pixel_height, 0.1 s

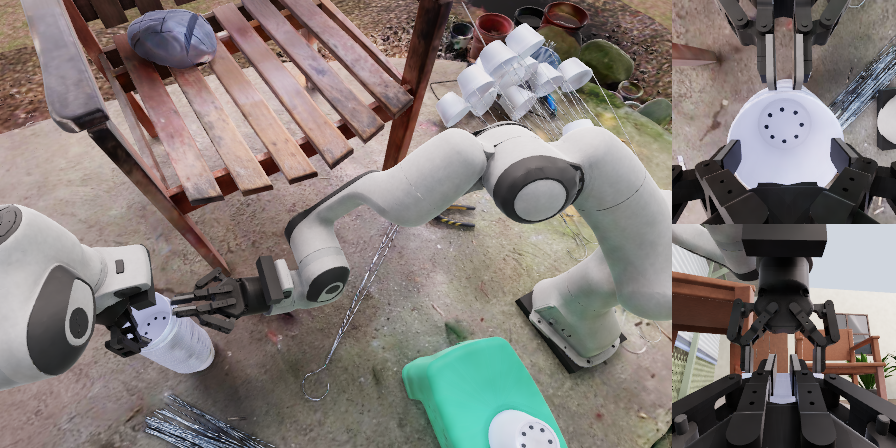R -271 653 188, -82 -49 -29, -34 0 94, 14. L -340 648 163, 1 100 -1, 34 -2 -94, 80. Camera 969, 0 88 48, 100 0 0

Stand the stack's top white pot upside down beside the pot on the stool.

R183306316500500500501 L142317322500500500499
